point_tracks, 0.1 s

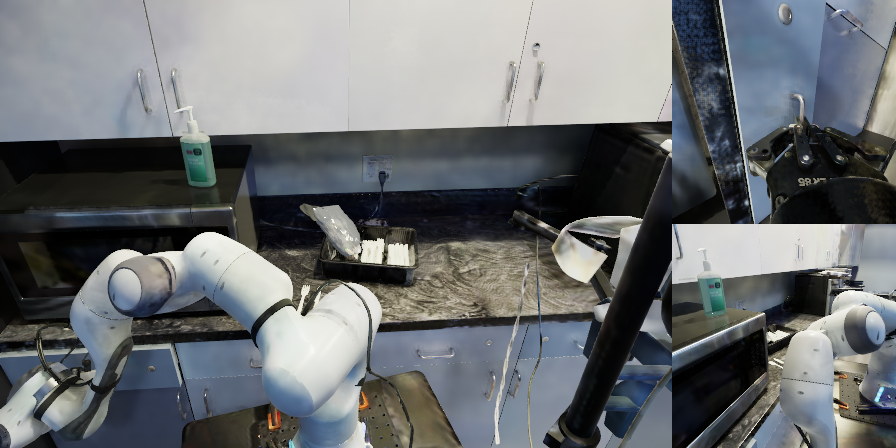R -668 439 1131, -4 8 100, 5 100 -8, 9. Camera 818, 0 -86 -50
0: (65.5, 399.0, 1.011)
1: (92.4, 378.6, 1.132)
2: (92.5, 389.2, 1.130)

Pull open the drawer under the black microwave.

0: (43.3, 435.6, 0.926)
1: (74.3, 411.6, 1.046)
2: (74.2, 419.8, 1.045)
